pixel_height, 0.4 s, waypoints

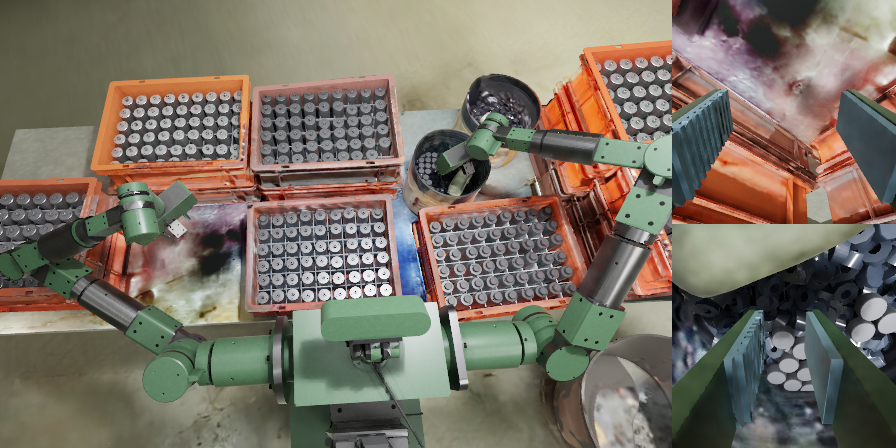R 329 1005 557, -8 98 15, -87 0 -50, 22. L -410 888 335, -15 98 15, -69 0 -72, 59. Camera 1128, -1 94 35, 100 1 0

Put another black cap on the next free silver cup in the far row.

R445171087500500500501 L176224239500500500501
